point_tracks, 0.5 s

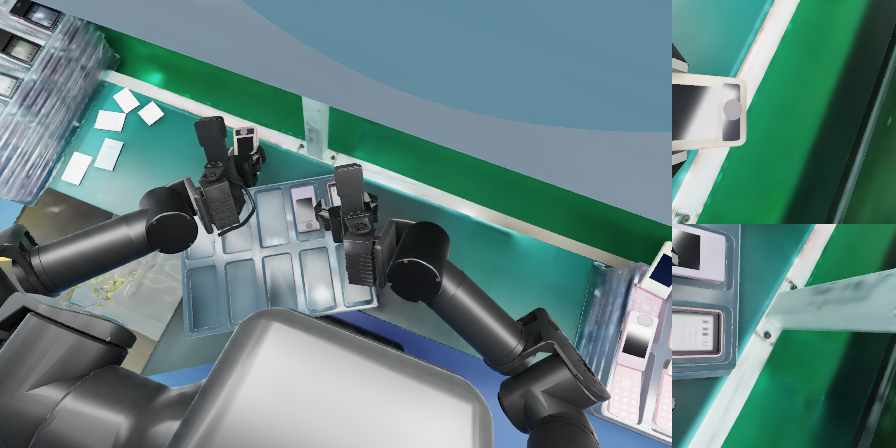R 17 -48 775, -11 -45 88, 99 -17 4, 84. L -202 -159 828, 2 -56 83, 99 -8 -8, 53. Camera 850, 0 -22 -98
0: (353.1, 227.7, 0.668)
1: (319.8, 205.2, 0.773)
2: (368.8, 197.0, 0.777)
10: (232.0, 177.3, 0.728)
11: (261.6, 151.2, 0.825)
12: (230.0, 154.5, 0.831)

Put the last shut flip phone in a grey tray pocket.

0: (353.2, 227.7, 0.668)
1: (319.6, 205.3, 0.772)
2: (369.0, 197.0, 0.777)
10: (230.4, 184.0, 0.724)
11: (250.8, 158.7, 0.824)
12: (237.0, 160.4, 0.826)
